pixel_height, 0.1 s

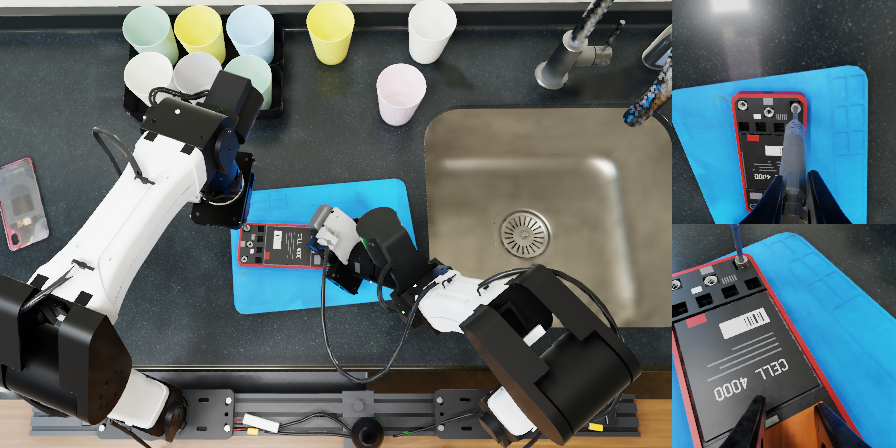R -39 862 201, -72 60 36, 45 1 89, 26. L -156 764 234, -1 100 -2, 14 2 99, 14. Camera 887, -1 96 26, 100 1 0

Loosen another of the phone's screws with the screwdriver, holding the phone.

R322247020499501497501 L230201163514501495486
